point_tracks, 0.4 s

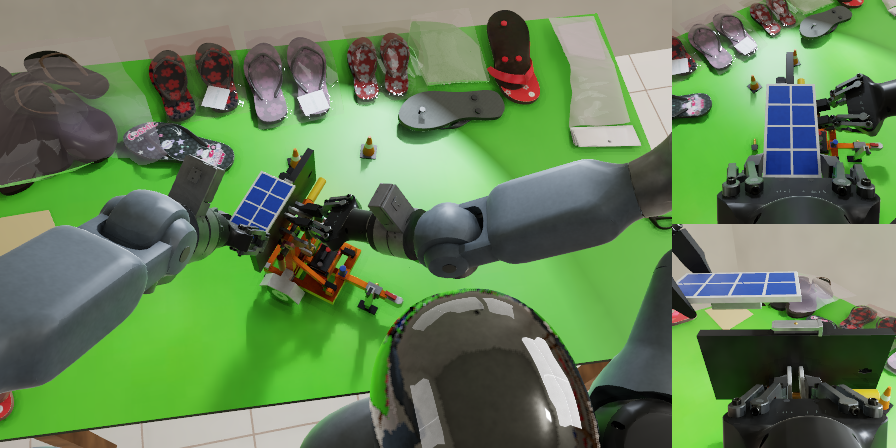R -68 -15 1122, -76 -12 63, 46 -80 40, 18. L -129 6 1010, 25 -1 97, 89 41 -22, 60. Camera 1206, 0 -44 -90
0: (351.1, 224.1, 1.046)
1: (289.2, 224.3, 1.115)
2: (300.2, 206.2, 1.130)
10: (215.4, 230.1, 0.894)
11: (272.4, 239.2, 1.001)
12: (226.5, 217.3, 1.019)

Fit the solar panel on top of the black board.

0: (351.1, 224.1, 1.046)
1: (291.8, 220.0, 1.118)
2: (297.6, 210.5, 1.126)
10: (218.2, 237.3, 0.911)
11: (262.0, 240.5, 1.023)
12: (240.2, 230.1, 1.032)
